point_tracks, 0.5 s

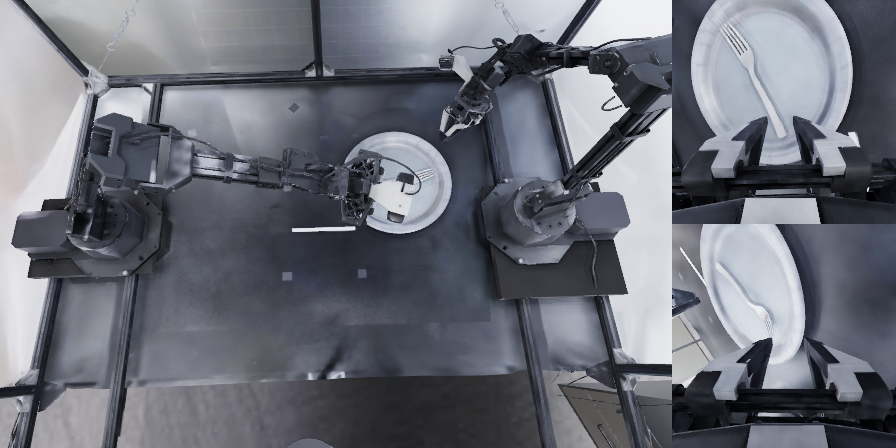R 256 -205 917, -47 65 60, 58 -28 76, 34. L 87 -72 864, 39 -1 92, -24 97 11, 28. Camera 870, 0 -31 -95
0: (480.3, 93.7, 0.845)
1: (440.5, 138.2, 0.896)
2: (449.0, 135.6, 0.937)
10: (356.8, 187.2, 0.754)
11: (372.6, 201.8, 0.867)
12: (377.9, 180.8, 0.861)

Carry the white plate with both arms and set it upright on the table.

0: (480.3, 93.8, 0.845)
1: (440.6, 138.2, 0.896)
2: (449.0, 135.6, 0.937)
10: (329.3, 210.1, 0.742)
11: (350.6, 214.3, 0.856)
12: (361.1, 195.5, 0.838)
